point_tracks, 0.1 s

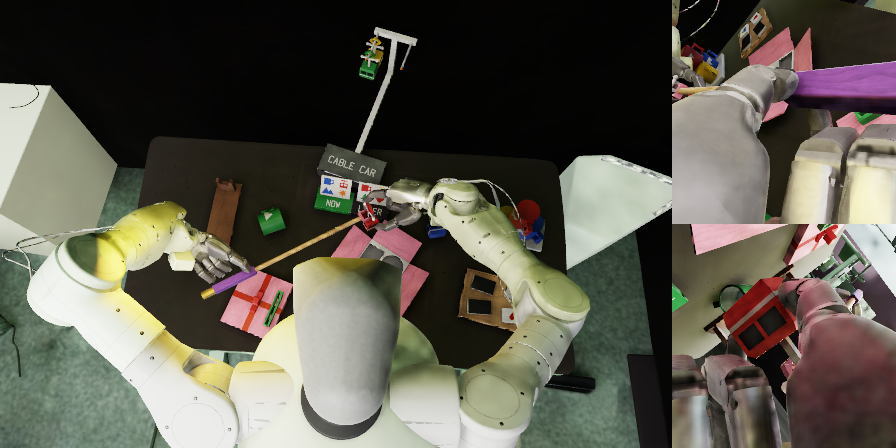R 98 -16 1269, -67 55 49, 44 83 -34, 41, tips -34 -72 201, -32 -122 202, -15 -76 100, 4 -80 92, 22 -87 79. L -205 110 1183, 84 53 -11, -8 32 94, 17, tips -31 91 192, -31 116 192, -12 79 98, 5 80 91, 25 86 80. Camera 1310, -1 -34 -94
0: (410.2, 189.9, 1.210)
1: (369.3, 207.9, 1.280)
2: (380.5, 227.8, 1.259)
3: (-0.034, -0.072, 0.201)
4: (-0.032, -0.122, 0.202)
5: (-0.015, -0.076, 0.100)
6: (0.004, -0.080, 0.092)
7: (0.022, -0.087, 0.079)
10: (207.5, 243.7, 1.196)
11: (249.7, 272.5, 1.201)
12: (248.4, 268.9, 1.166)
13: (-0.031, 0.091, 0.192)
14: (-0.031, 0.116, 0.192)
15: (-0.012, 0.079, 0.098)
16: (0.005, 0.080, 0.091)
17: (0.025, 0.086, 0.080)

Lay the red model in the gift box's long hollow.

0: (412.6, 188.0, 1.208)
1: (375.1, 212.7, 1.270)
2: (378.9, 219.3, 1.263)
10: (207.4, 243.8, 1.196)
11: (249.3, 271.7, 1.193)
12: (248.6, 269.8, 1.174)
